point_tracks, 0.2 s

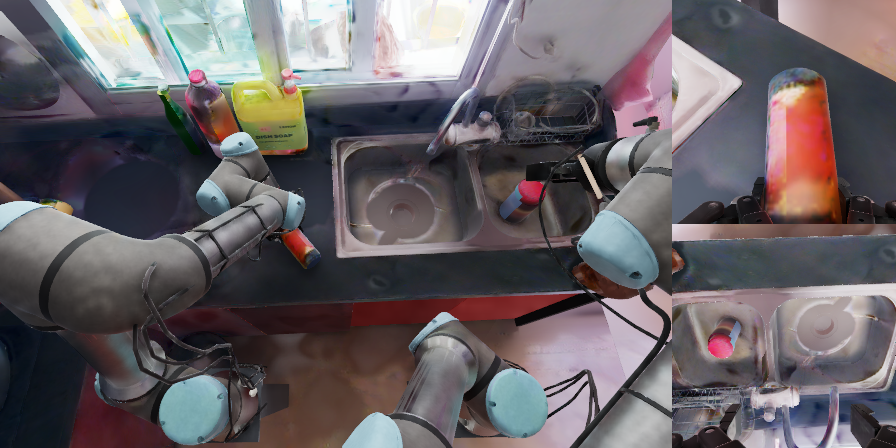R 386 -88 658, -1 -6 100, -100 1 -1, 87. L -126 32 1036, 31 68 66, -77 59 -24, 57. Camera 987, -2 -40 -92
0: (602.8, 169.1, 0.538)
1: (583.2, 174.6, 0.658)
2: (523.3, 174.9, 0.657)
10: (272.9, 204.7, 0.957)
11: (280.0, 243.6, 1.027)
12: (302.0, 227.2, 1.046)

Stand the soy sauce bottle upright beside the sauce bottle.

10: (273.0, 204.7, 0.957)
11: (285.8, 239.2, 1.032)
12: (296.4, 231.4, 1.041)
